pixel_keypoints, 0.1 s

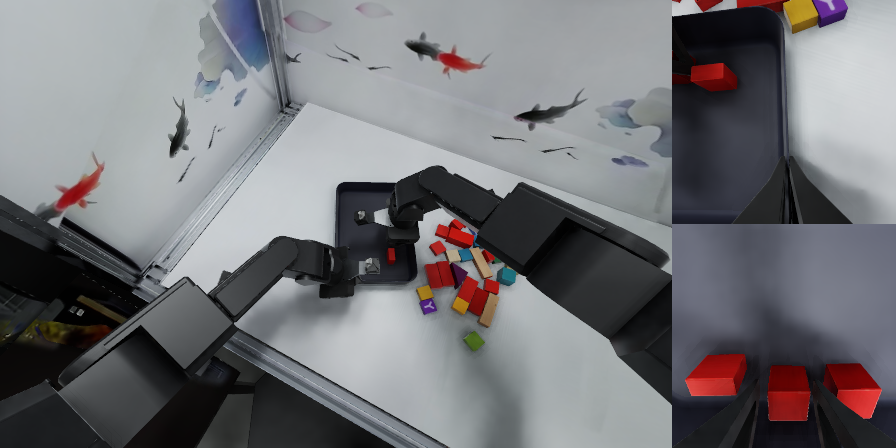R 144 30 731, -1 48 88, 2 -88 48, 41. L 46 128 671, 58 34 74, -4 92 -40, 3. Base. Camera 682, 0 -49 -87

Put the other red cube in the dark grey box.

R569482500561538498559501503 L488566500520602491520567509 B500500500
